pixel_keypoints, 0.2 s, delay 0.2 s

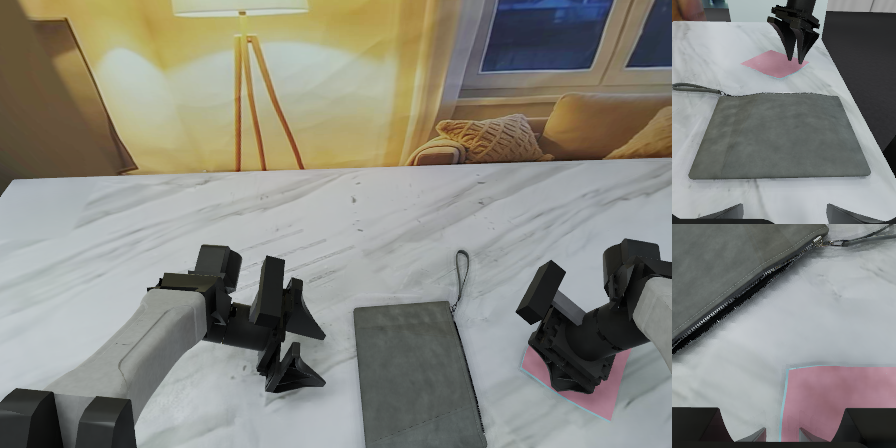R 332 225 693, -30 49 82, 58 -58 57, 29. L -28 198 700, 93 25 26, 2 69 -73, 74. Camera 696, -2 -71 -70

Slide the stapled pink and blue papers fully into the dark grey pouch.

R786698516715749513726708516 L408684505487751507487666506
